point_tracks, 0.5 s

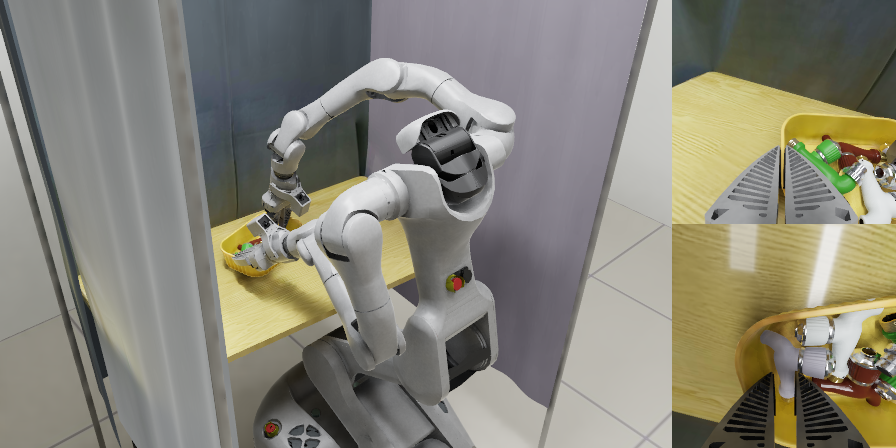R -173 16 2110, -13 65 75, -67 49 -55, 26. L -269 94 1942, -65 18 74, 56 -53 63, 4. Camera 1235, 0 -83 -56
0: (280.8, 202.2, 2.020)
1: (283.2, 225.6, 2.122)
2: (272.0, 233.4, 2.097)
10: (263.0, 252.0, 1.854)
11: (240.4, 256.0, 1.950)
12: (234.7, 260.9, 1.935)

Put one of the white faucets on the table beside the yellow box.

0: (281.1, 203.6, 2.021)
1: (280.5, 229.3, 2.115)
2: (275.7, 232.7, 2.104)
10: (263.2, 251.9, 1.854)
11: (240.1, 256.2, 1.949)
12: (235.4, 260.4, 1.936)
